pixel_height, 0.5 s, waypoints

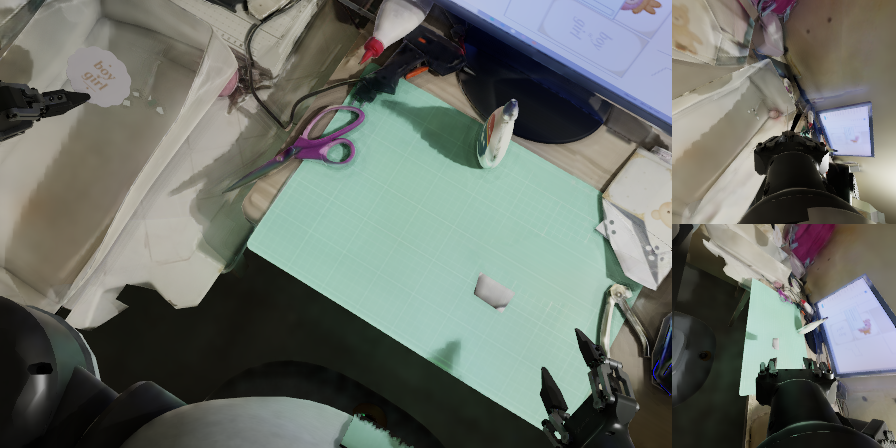R 244 889 79, -10 65 75, 46 -64 62, 59. L -294 881 374, 68 58 45, 59 -79 14, 1. Camera 1016, 0 97 25, 100 0 0

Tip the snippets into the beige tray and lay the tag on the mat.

R562354127500500501501 L199115155489512491499
